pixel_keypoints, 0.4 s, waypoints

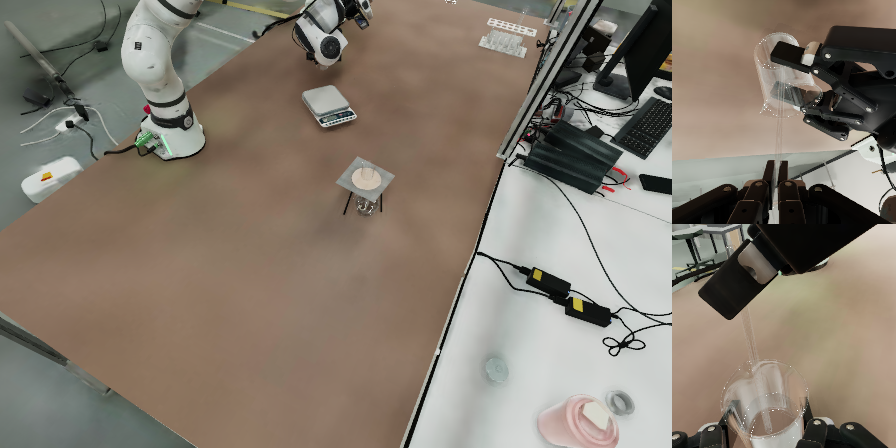R -57 -688 1533, -11 -31 94, 99 -2 11, 53. L -64 -767 1469, -80 54 26, 18 63 -76, 6. Camera 880, 6 -58 -81

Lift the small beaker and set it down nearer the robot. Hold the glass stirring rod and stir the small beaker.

R488250501483255502490256499 L505186513483220518483221512
